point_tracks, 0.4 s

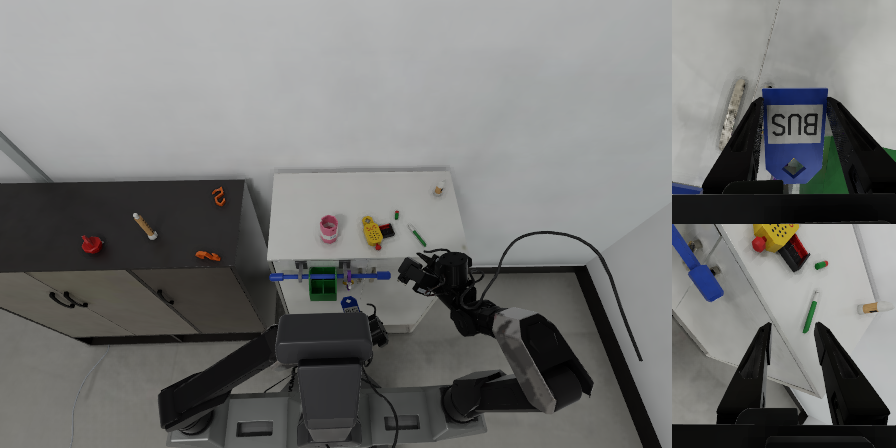R 209 98 942, -30 -36 88, 47 -86 -19, 36. L 50 276 1095, 8 -20 98, -97 22 13, 47. Camera 958, 1 -52 -86
0: (442.4, 285.5, 0.836)
1: (411.1, 270.8, 0.948)
2: (422.2, 252.6, 0.937)
10: (350.9, 335.6, 0.978)
11: (341.8, 317.7, 1.099)
12: (363.6, 313.6, 1.091)

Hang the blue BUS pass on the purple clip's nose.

0: (442.4, 285.6, 0.836)
1: (411.0, 271.1, 0.948)
2: (422.2, 252.6, 0.937)
10: (351.0, 332.8, 0.981)
11: (349.2, 313.7, 1.099)
12: (356.5, 312.3, 1.096)
